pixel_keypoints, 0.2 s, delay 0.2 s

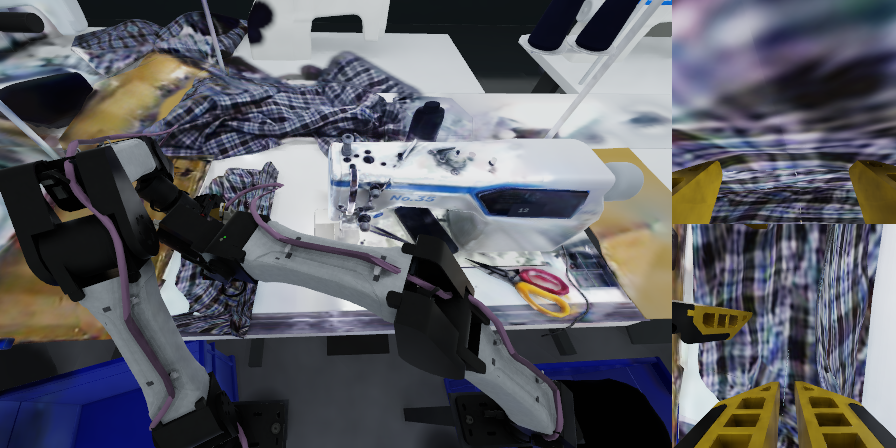R -216 81 560, -35 17 92, 93 12 34, 9. L -281 26 649, 41 56 72, 13 -82 56, 80. Camera 577, 3 -57 -82

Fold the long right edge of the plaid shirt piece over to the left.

R388567549384567542394566536 L344473510391497504376546508
